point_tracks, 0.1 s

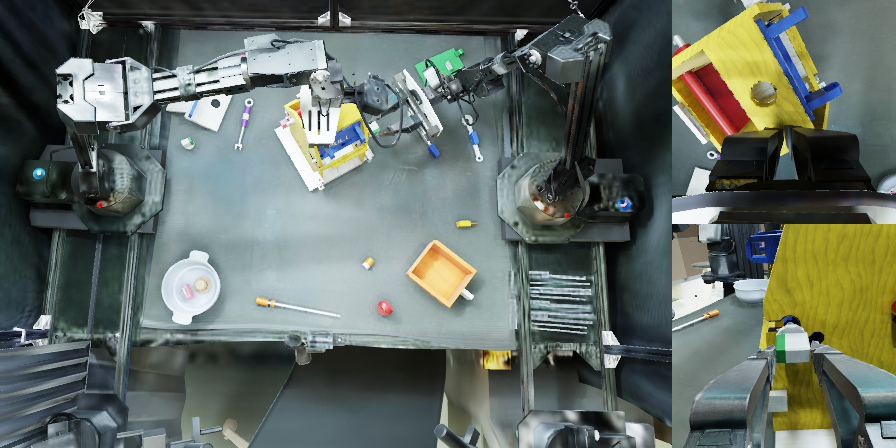R 86 -201 990, -86 47 -16, -50 -85 17, 22. L -38 -182 887, -2 22 98, 1 98 -22, 0. Camera 1064, 1 -19 -98
0: (426.0, 101.9, 1.010)
1: (382.9, 135.4, 0.986)
2: (372.4, 118.6, 0.993)
10: (314.1, 94.7, 0.770)
11: (315.7, 131.0, 0.885)
12: (315.6, 121.0, 0.890)

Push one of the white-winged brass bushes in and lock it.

0: (425.8, 100.5, 1.006)
1: (379.8, 130.5, 0.987)
2: (374.8, 122.6, 0.990)
10: (315.3, 97.5, 0.785)
11: (315.1, 132.9, 0.900)
12: (315.0, 123.1, 0.904)
